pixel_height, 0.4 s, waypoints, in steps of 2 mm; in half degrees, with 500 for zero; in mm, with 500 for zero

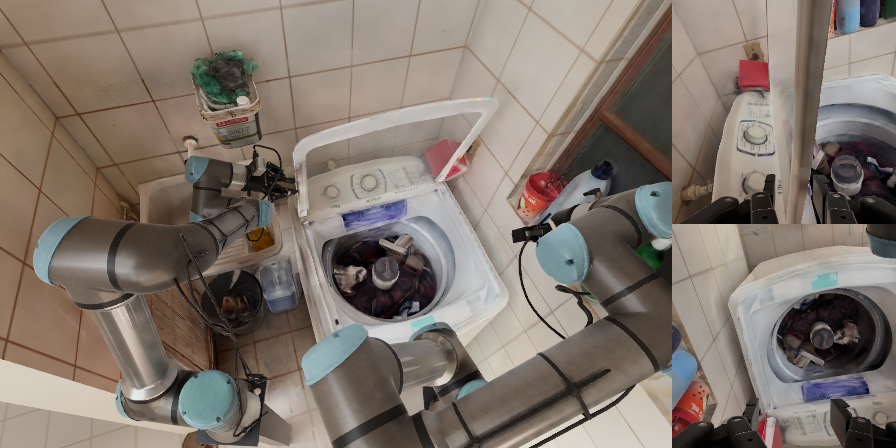R 426 652 412, -5 90 43, -99 -1 -11, 62. L -142 863 734, 77 57 28, 18 23 -96, 35. Camera 1737, 0 83 56, 100 0 0

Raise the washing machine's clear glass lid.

R530236542499500499501 L295186437501500501501
